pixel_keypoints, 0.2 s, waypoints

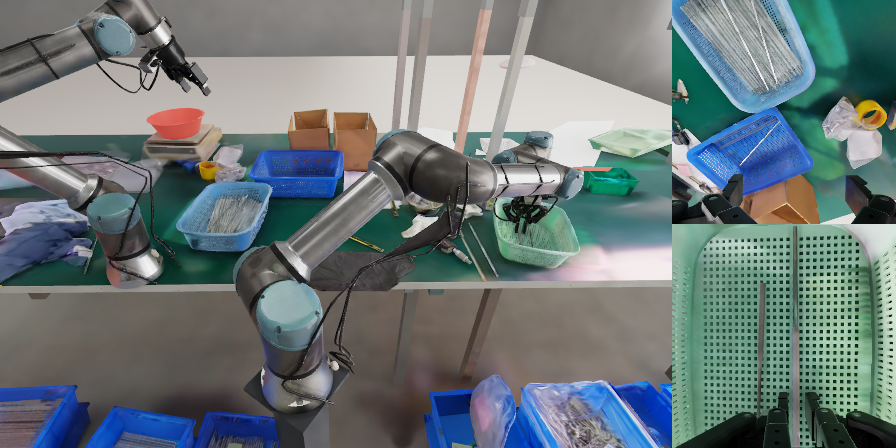R 613 15 1202, 9 84 53, -95 -8 30, 18. L -422 -404 1110, 29 50 81, -83 -29 47, 87. Camera 706, 0 -83 -56

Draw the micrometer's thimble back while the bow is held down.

R692442476
